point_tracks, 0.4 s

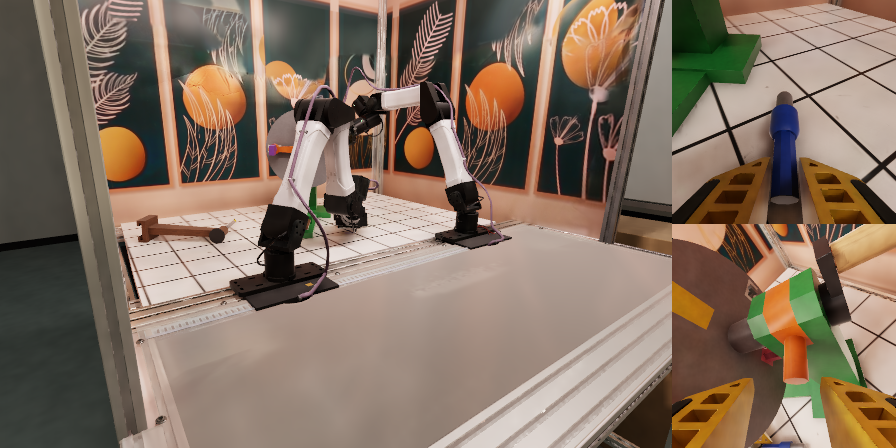R -16 -301 1325, -87 48 -14, -1 26 97, 44. L 40 -11 1199, -5 14 99, 100 -3 5, 16. Camera 328, 0 -96 -26
0: (360.2, 125.7, 1.342)
1: (331.6, 135.9, 1.294)
2: (331.6, 144.5, 1.356)
10: (351.5, 214.7, 1.081)
11: (353.8, 220.5, 1.200)
12: (342.6, 220.8, 1.198)

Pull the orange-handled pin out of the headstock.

0: (355.2, 128.5, 1.344)
1: (326.2, 139.1, 1.299)
2: (326.8, 147.4, 1.361)
10: (351.4, 214.7, 1.080)
11: (351.5, 220.5, 1.200)
12: (344.9, 220.7, 1.199)
